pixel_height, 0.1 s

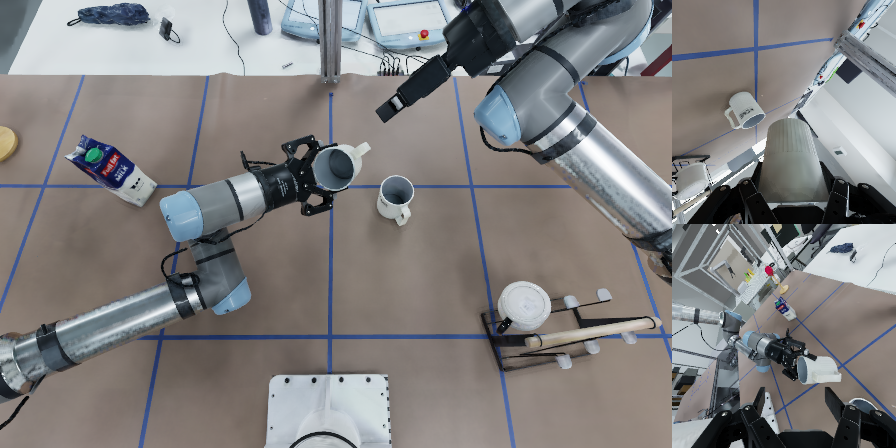R 80 387 326, -69 69 -21, 38 59 71, 87. L 11 551 328, 84 27 47, -25 -57 78, 82. Camera 795, 1 94 35, 100 -1 0

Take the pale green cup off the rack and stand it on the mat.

R388111408500500500501 L332178150455484509480
